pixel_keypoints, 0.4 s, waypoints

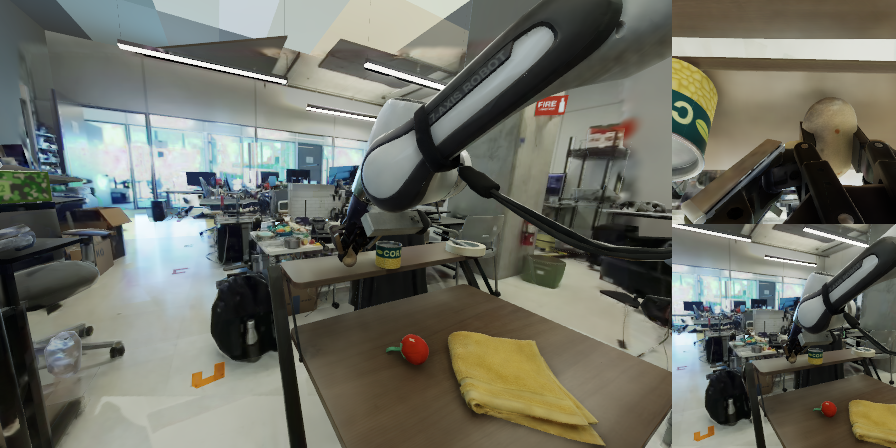R 28 75 568, -26 79 56, -88 5 -48, 28. Camera 340, 3 -98 -18

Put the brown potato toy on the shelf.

R520497530518550541491556516
